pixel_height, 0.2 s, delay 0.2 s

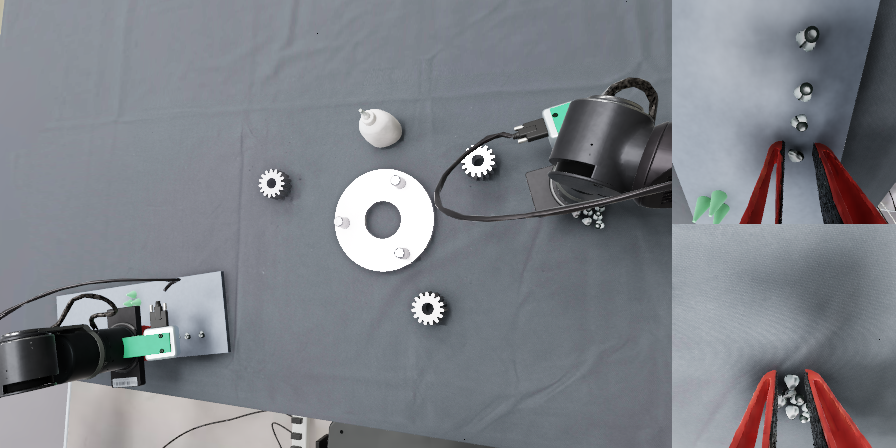R 37 691 88, -1 100 0, 97 1 23, 18. L -554 683 -102, 0 100 0, 13 0 -99, 19. Camera 703, -36 93 9, 93 36 0

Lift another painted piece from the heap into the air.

R579196012500499500482 L156340032499501500501
